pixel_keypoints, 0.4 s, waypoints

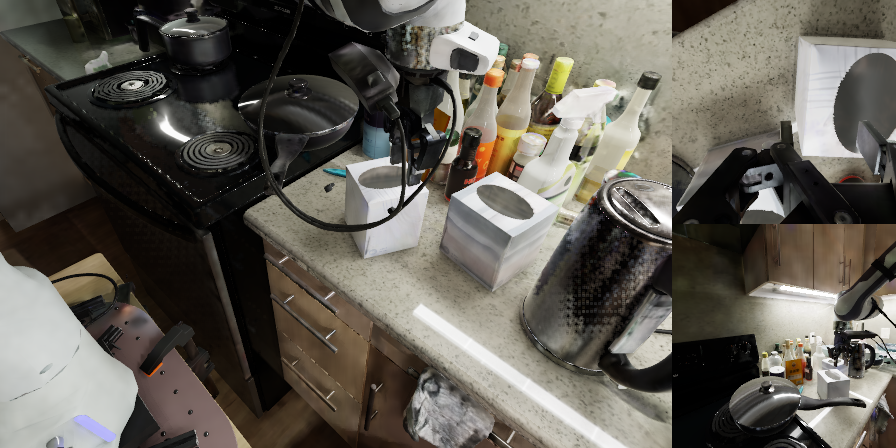R 105 -84 615, 0 72 69, -33 -65 68, 52. Camera 534, 0 -73 -68

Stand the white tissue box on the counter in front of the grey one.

R548278622550399609534367602
